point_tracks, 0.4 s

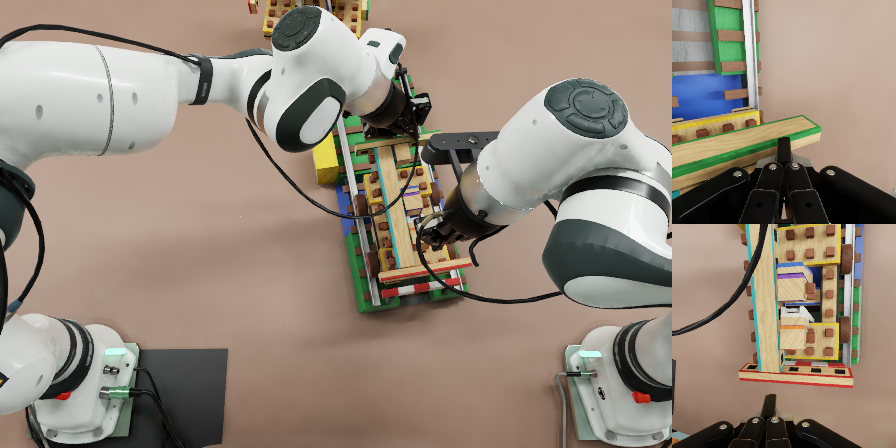R 154 29 754, -20 38 90, 96 -8 25, 0. L 140 -165 889, 54 21 81, 82 -33 -47, 0. Camera 1035, -1 -35 -94
0: (472.3, 211.3, 0.646)
1: (430.7, 243.4, 0.752)
2: (442.7, 242.2, 0.757)
10: (382.9, 105.2, 0.792)
11: (419.0, 130.2, 0.884)
12: (409.1, 134.8, 0.894)

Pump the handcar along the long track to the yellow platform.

0: (476.9, 218.9, 0.643)
1: (434.5, 249.9, 0.749)
2: (446.5, 248.7, 0.754)
10: (382.3, 115.2, 0.814)
11: (417.6, 138.8, 0.907)
12: (407.7, 143.3, 0.916)
